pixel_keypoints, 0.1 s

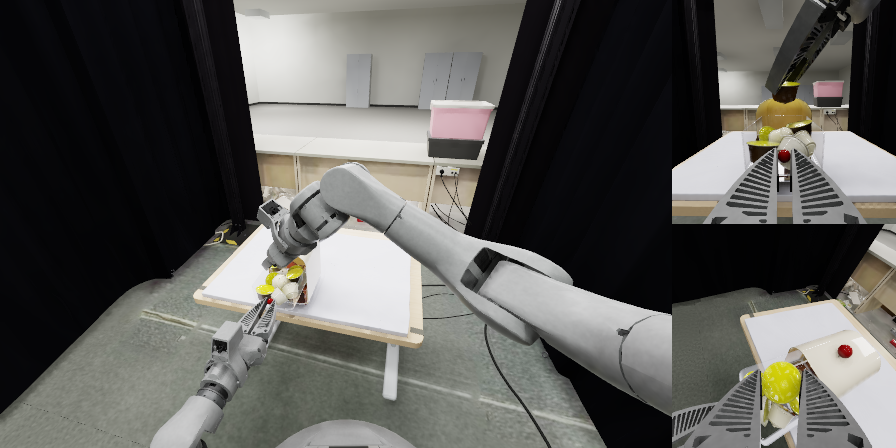R -165 95 730, -41 35 84, 64 -55 54, 52. L -180 216 729, 22 -45 86, 98 11 -19, 16. Base. Camera 684, 0 -87 -50

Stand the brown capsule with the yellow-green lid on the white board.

R473533493451562499469542492 L412672505439619505430617503 B500500500
